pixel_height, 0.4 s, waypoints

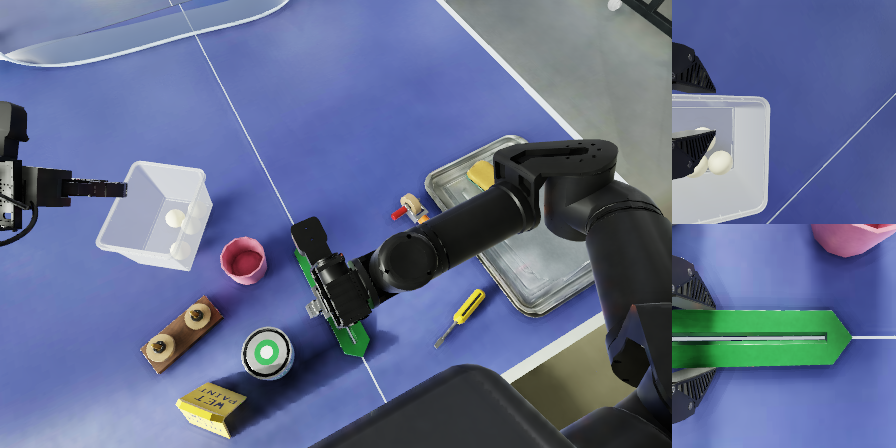R -5 743 187, -8 98 16, 89 0 46, 56. L -415 590 357, 16 86 49, 98 -9 -17, 36. Camera 756, 0 90 43, 100 0 0

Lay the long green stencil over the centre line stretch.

R334300013500500500518 L112188166500500500501
